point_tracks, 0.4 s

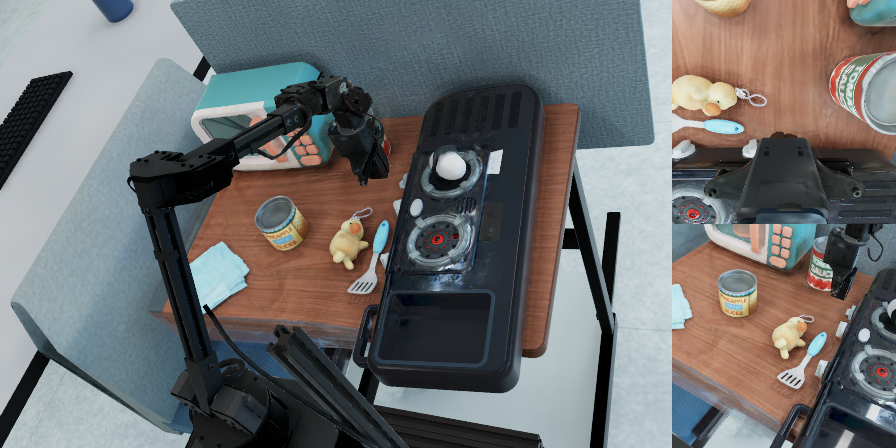R 60 -79 995, 39 58 72, 23 -82 53, 0. Camera 743, -40 -59 -71
0: (346.2, 111.6, 0.909)
1: (376.4, 174.7, 0.990)
2: (379.2, 164.0, 1.001)

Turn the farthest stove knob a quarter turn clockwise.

0: (340.3, 110.4, 0.905)
1: (373.1, 171.8, 0.987)
2: (375.6, 160.8, 0.997)
